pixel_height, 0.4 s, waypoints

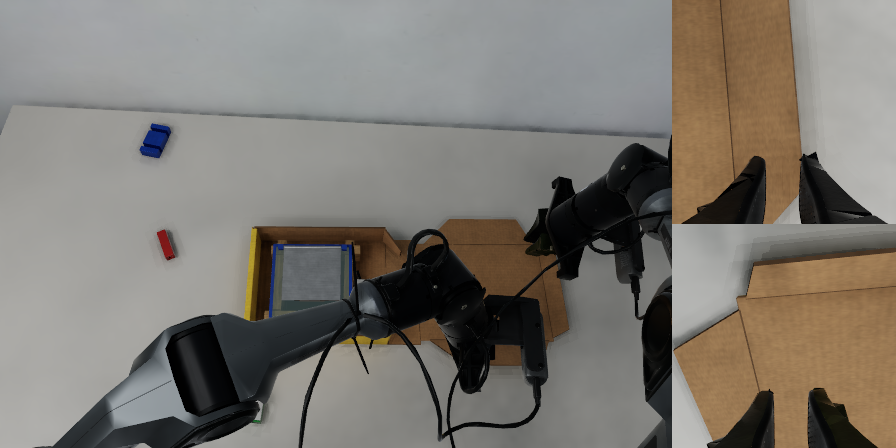R 295 758 354, -25 97 8, -10 6 -99, 14. L 193 753 199, 37 93 -6, -9 -3 -100, 15. Camera 821, 0 89 46, 100 0 0

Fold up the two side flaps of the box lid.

R540233079498500499521 L483358078514501499519
